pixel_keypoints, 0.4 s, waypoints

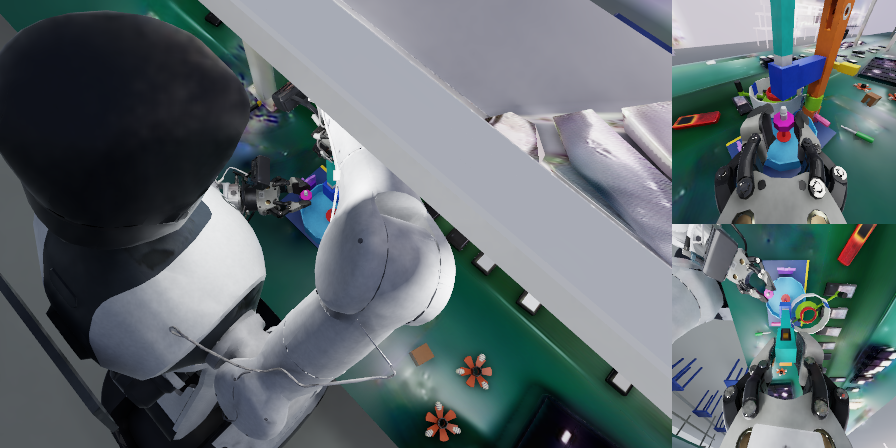R -8 -143 877, -13 23 96, 71 -66 25, 26. L -70 -66 1060, 100 -6 4, 7 93 -37, 27. Camera 1131, 0 -35 -94

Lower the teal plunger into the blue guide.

R505376567494416562500407554 L419463500471464505470453495
